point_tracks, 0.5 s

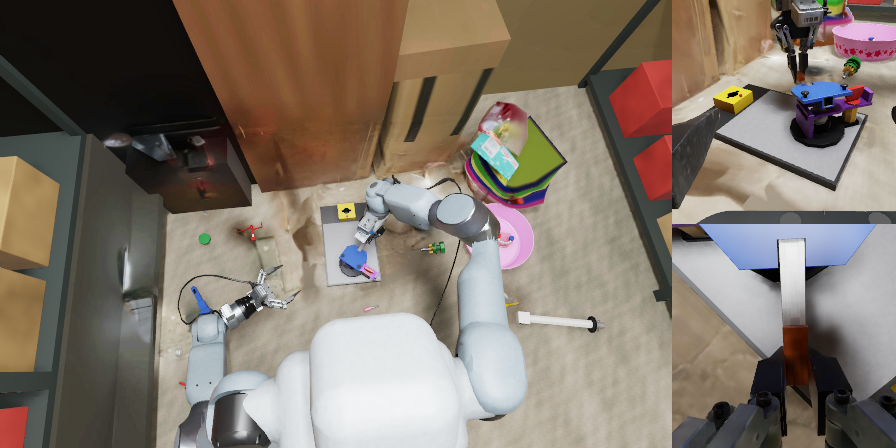R 116 52 1476, -7 44 89, -82 -53 20, 13. L -142 172 1309, 80 -50 33, 59 76 -28, 101. Camera 1493, -1 -34 -94
0: (372.8, 223.7, 1.369)
1: (371.7, 240.8, 1.473)
2: (364.1, 235.9, 1.479)
10: (259.8, 298.2, 1.270)
11: (302.6, 292.6, 1.293)
12: (281.8, 262.7, 1.326)

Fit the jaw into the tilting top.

0: (370.7, 227.2, 1.362)
1: (368.1, 243.1, 1.467)
2: (363.5, 240.1, 1.471)
10: (259.8, 298.2, 1.270)
11: (302.6, 292.6, 1.292)
12: (281.6, 262.5, 1.326)
